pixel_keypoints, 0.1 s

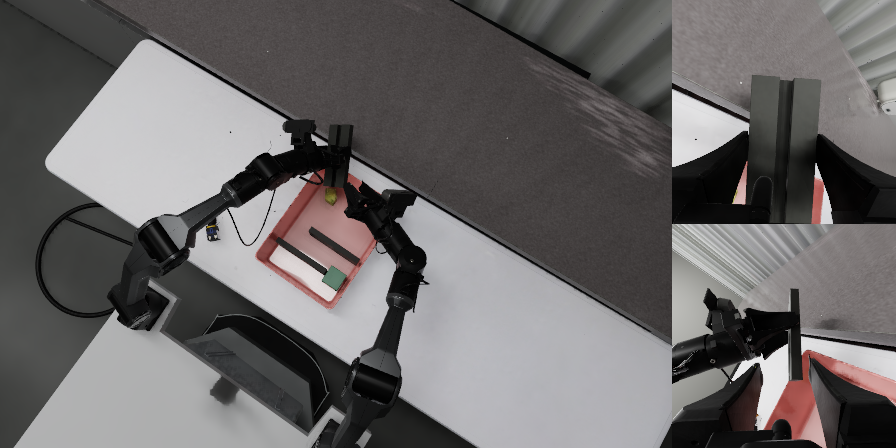R 48 -81 1120, -48 -75 45, 71 -2 71, 45. L -1 -175 1171, 64 -32 70, 76 12 -64, 63. Camera 1303, 0 -19 -98

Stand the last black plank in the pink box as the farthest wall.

R548506501512448503529448499 L465406484513387482492386478
